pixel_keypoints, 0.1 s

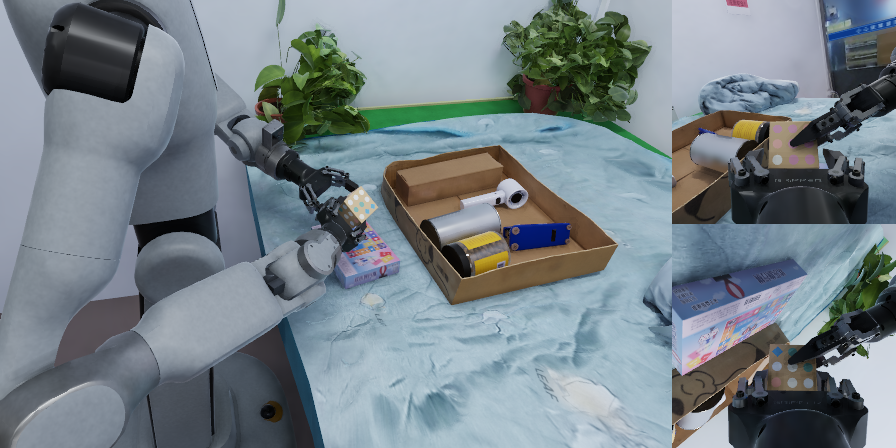R 36 -28 969, 33 -38 87, -64 -76 -9, 56. L 35 -32 977, 77 53 -35, -63 59 -50, 77. Camera 679, 1 -80 -60

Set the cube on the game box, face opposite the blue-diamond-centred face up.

R498513500526493499509463501 L471432501499498499530454503
